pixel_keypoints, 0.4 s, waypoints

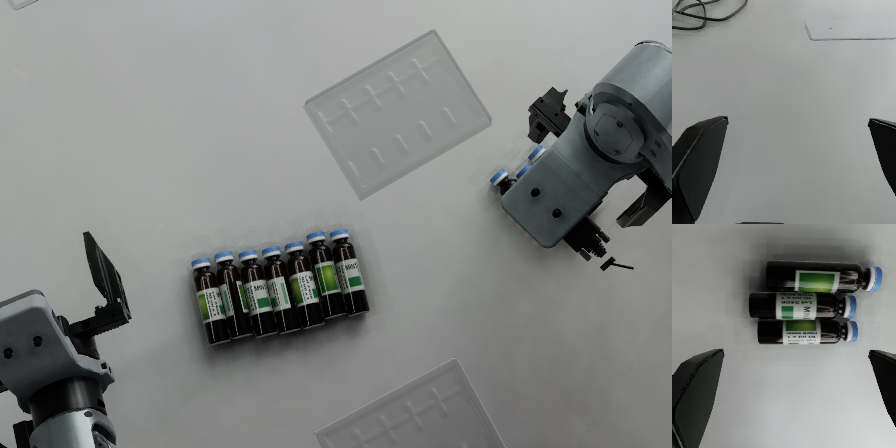R 191 -39 819, -1 24 97, -67 -72 17, 82. L -223 31 785, -32 -81 48, 94 -35 4, 82. Camera 848, 0 -19 -98

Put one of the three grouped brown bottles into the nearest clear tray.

R784348510791486511698350509
